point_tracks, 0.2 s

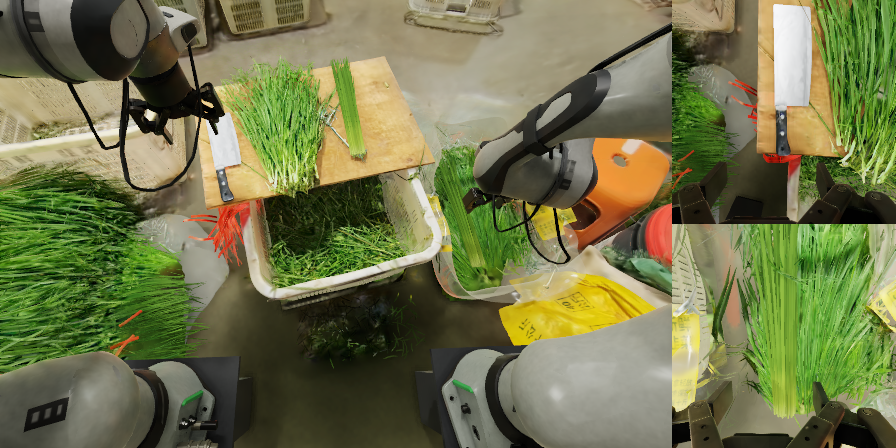R 385 -43 832, -2 40 91, 98 -16 9, 78. L -282 -175 629, -2 40 92, 95 -27 14, 84. Camera 699, 2 -40 -92
0: (506.0, 184.1, 0.722)
1: (464.8, 210.6, 0.827)
2: (499.9, 204.9, 0.836)
10: (165.4, 88.1, 0.519)
11: (220.3, 129.8, 0.636)
12: (167.3, 141.9, 0.622)

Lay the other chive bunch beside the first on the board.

0: (504.7, 184.6, 0.727)
1: (464.1, 211.3, 0.832)
2: (498.7, 205.3, 0.841)
10: (165.3, 88.1, 0.519)
11: (220.4, 129.8, 0.636)
12: (167.0, 141.9, 0.622)
